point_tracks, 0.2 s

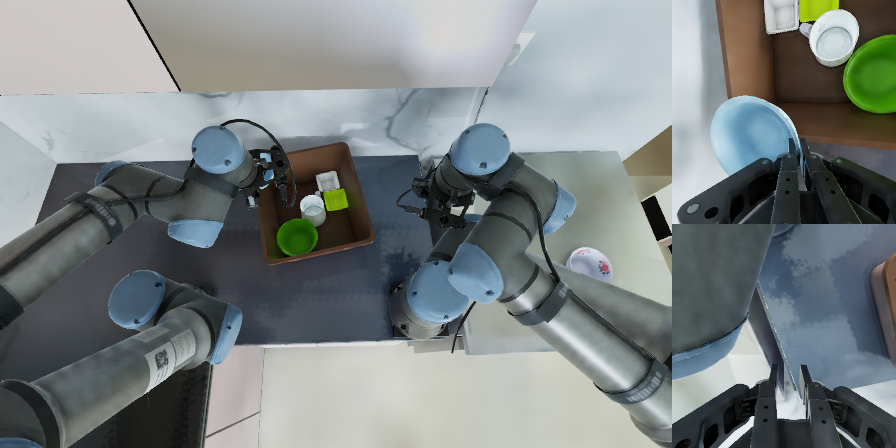R 234 -55 787, 7 19 98, -96 -27 12, 24. L -200 -90 828, -4 9 100, 19 98 -8, 6. Camera 890, -2 -40 -91
0: (448.1, 185.4, 0.669)
1: (444.1, 203.2, 0.784)
2: (425.5, 198.3, 0.789)
10: (244.3, 176.5, 0.709)
11: (256.5, 192.8, 0.827)
12: (254.8, 182.8, 0.829)

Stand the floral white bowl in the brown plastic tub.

0: (473.6, 187.5, 0.676)
1: (470.5, 205.9, 0.787)
2: (451.2, 200.8, 0.797)
10: (264.6, 177.1, 0.728)
11: (275.8, 191.7, 0.846)
12: (275.9, 183.8, 0.848)
